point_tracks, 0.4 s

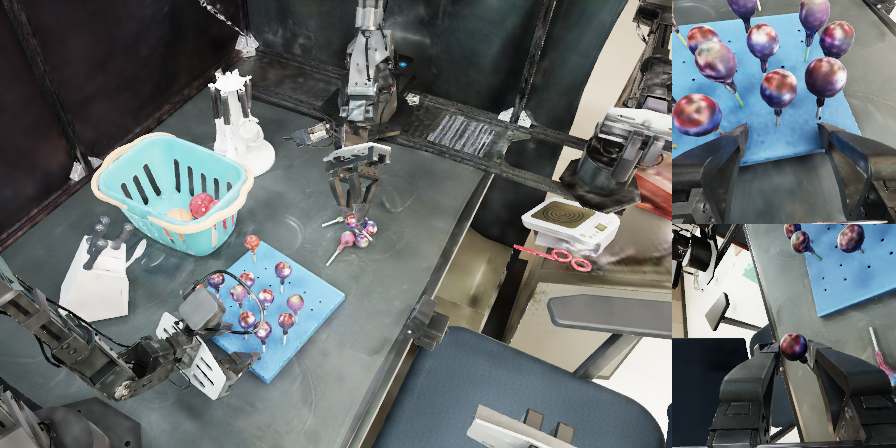R 28 -12 895, -9 99 -14, -52 7 85, 23. L -152 186 858, 58 -3 81, 70 54 -47, 63. Camera 782, 1 -68 -73
0: (359.4, 146.0, 0.911)
1: (360.3, 215.3, 0.876)
2: (346.0, 217.5, 0.913)
10: (177.2, 360.3, 0.760)
11: (255.8, 359.5, 0.838)
12: (223.6, 325.7, 0.877)

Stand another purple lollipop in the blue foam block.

0: (338.5, 190.5, 0.940)
1: (329.1, 248.2, 0.870)
2: (318.4, 249.3, 0.879)
10: (174.9, 365.2, 0.763)
11: (251.9, 365.7, 0.844)
12: (219.5, 332.4, 0.883)
